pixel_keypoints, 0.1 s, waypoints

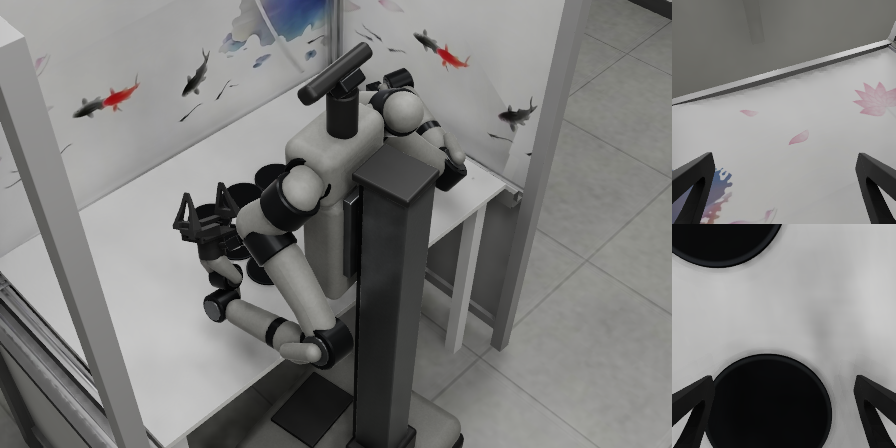R 130 -247 2347, -14 42 90, 90 -33 30, 89. L -266 -63 1744, -8 -96 -27, 64 -26 73, 89. Base. Camera 1573, 0 -69 -72

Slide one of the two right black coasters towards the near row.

R556335500531378500564363499 L377538500388445499350464501 B500500500
